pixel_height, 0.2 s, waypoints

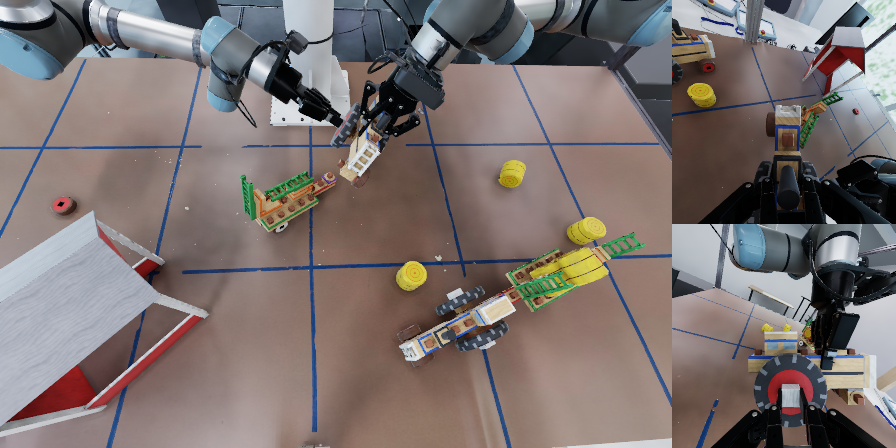R 27 494 507, 86 40 -32, -12 -45 -89, 26. L 95 464 433, -47 85 -25, -87 -40 29, 32. Camera 700, 4 90 42, 100 -5 0

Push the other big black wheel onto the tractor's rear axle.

R339120204500500500490 L369135236500500500490
